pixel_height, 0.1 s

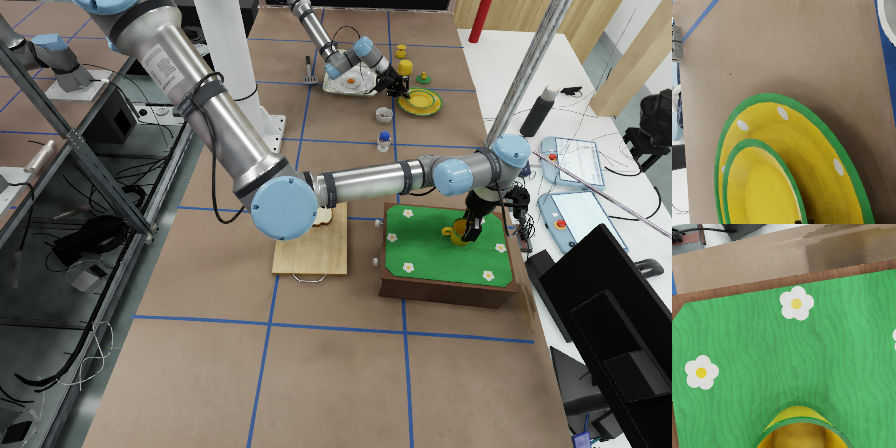R 372 810 543, 1 100 0, -26 0 -96, 74. L 331 966 1378, 71 68 -15, -67 73 15, 5. Camera 1003, 0 82 57, 100 0 0

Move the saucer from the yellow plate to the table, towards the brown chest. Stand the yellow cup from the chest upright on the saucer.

R465223216500494501460 L408092065498500495495
